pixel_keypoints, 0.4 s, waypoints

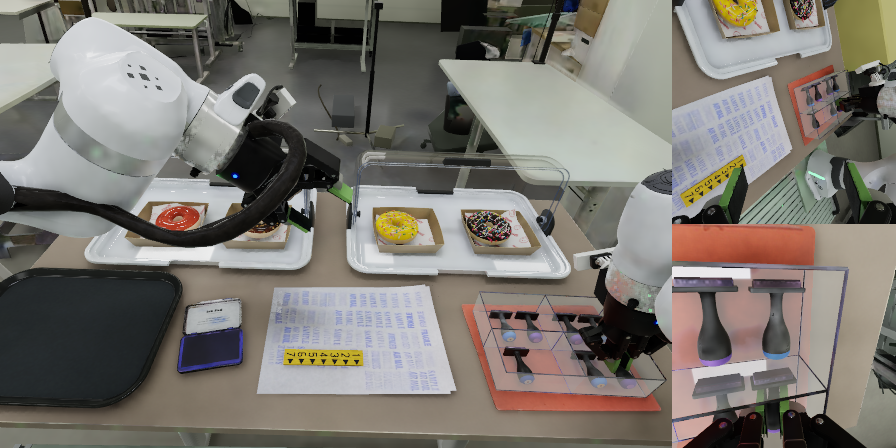R 453 223 619, 21 79 57, 98 -16 -14, 13. L -9 -16 549, 74 48 48, 67 -44 -60, 87. Camera 573, 3 -78 -63

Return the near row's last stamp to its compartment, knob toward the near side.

R807593441772677449803672445 L424415500521455497470509502
